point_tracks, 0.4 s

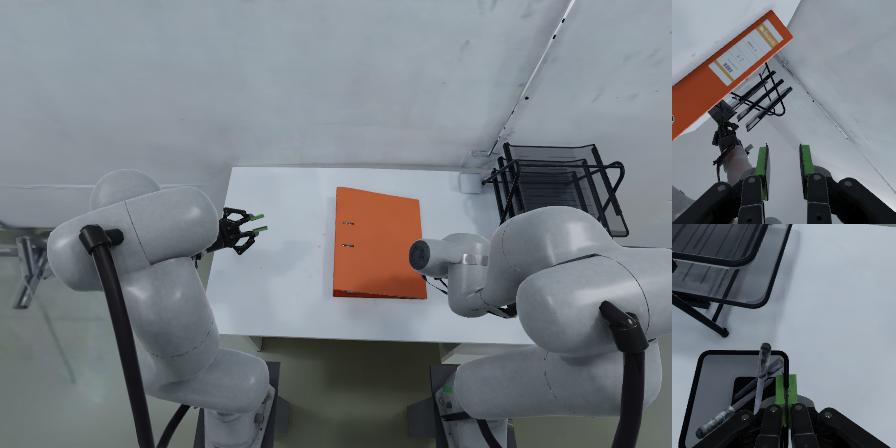R 431 129 1128, 72 17 68, 23 86 -45, 3. L -209 -4 1101, 90 -30 32, -24 -95 -21, 29. Camera 1144, 0 -47 -88
0: (466.0, 265.1, 1.047)
1: (485.0, 265.5, 1.133)
2: (488.3, 273.0, 1.123)
10: (218.2, 235.6, 1.063)
11: (258.6, 214.1, 1.096)
12: (263.5, 230.9, 1.106)

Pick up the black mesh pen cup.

0: (465.1, 264.5, 1.046)
1: (484.5, 266.0, 1.132)
2: (487.3, 272.4, 1.123)
10: (218.2, 235.7, 1.063)
11: (258.5, 214.0, 1.096)
12: (263.5, 230.9, 1.106)
